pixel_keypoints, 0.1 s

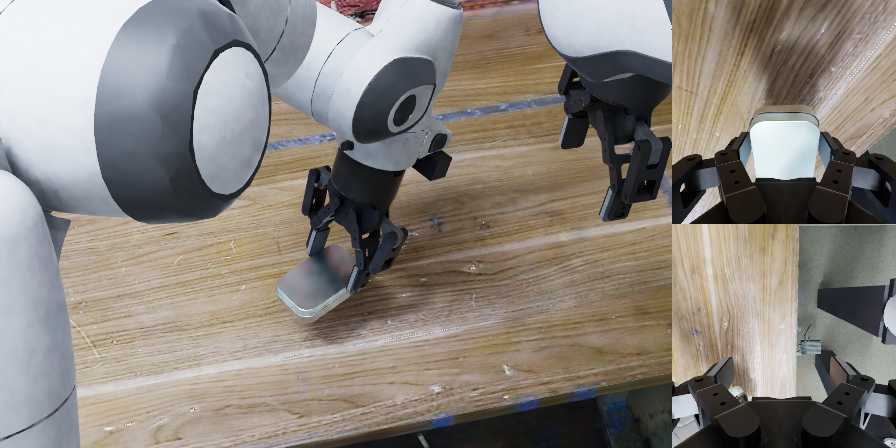R 227 -43 771, -2 67 74, 21 73 -65, 85. L 1 44 994, -26 79 55, 66 56 -50, 60. Camera 859, 0 -67 -74

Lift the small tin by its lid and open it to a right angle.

L530430502513574512489544492
